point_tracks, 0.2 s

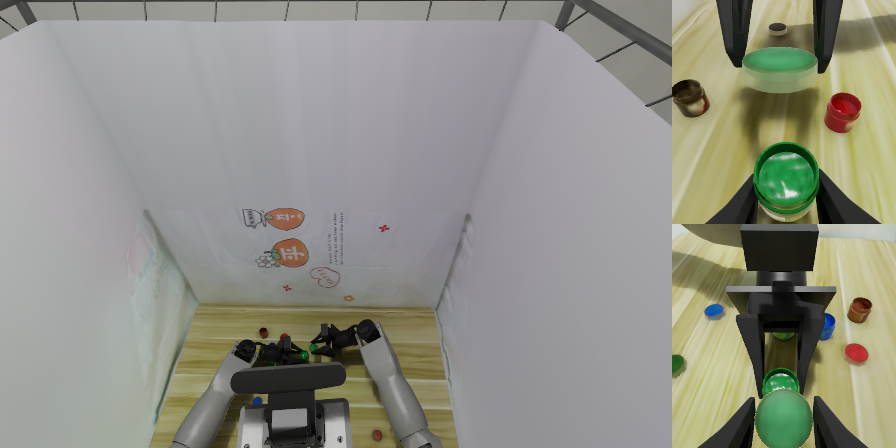R -76 437 1247, -89 35 28, -6 -72 69, 35. L -123 487 1289, 91 22 35, 9 71 -70, 34. Camera 1332, -1 -69 -72
0: (345.1, 338.7, 1.213)
1: (314.7, 355.0, 1.228)
2: (314.4, 340.0, 1.266)
10: (270.5, 353.7, 1.247)
11: (302.7, 364.2, 1.270)
12: (302.3, 349.8, 1.308)

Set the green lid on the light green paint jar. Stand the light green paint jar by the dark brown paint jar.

0: (344.0, 339.3, 1.214)
1: (313.7, 354.6, 1.232)
2: (313.5, 341.3, 1.266)
10: (271.6, 352.1, 1.248)
11: (303.6, 362.3, 1.272)
12: (303.5, 349.2, 1.306)
